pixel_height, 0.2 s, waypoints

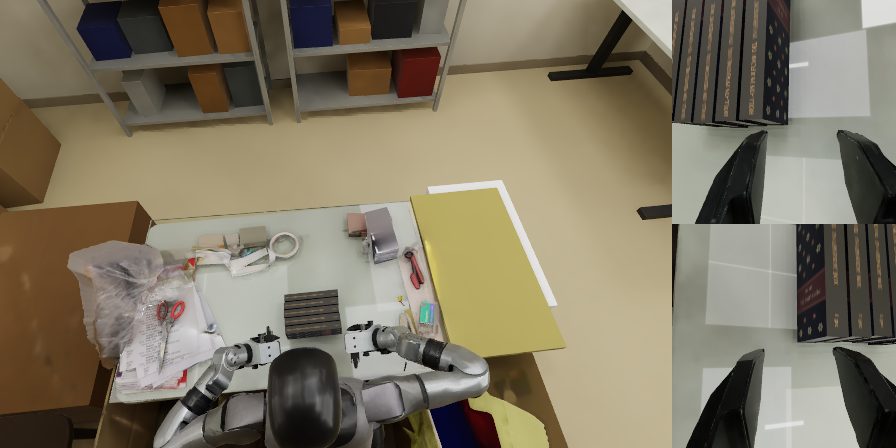R 25 1023 281, -61 76 22, -10 -35 93, 39. L -177 1030 260, 56 76 33, 10 34 -94, 38. Camera 1124, -1 84 54, 100 2 0

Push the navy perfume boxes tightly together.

R351338110499499503501 L276346105500501498502
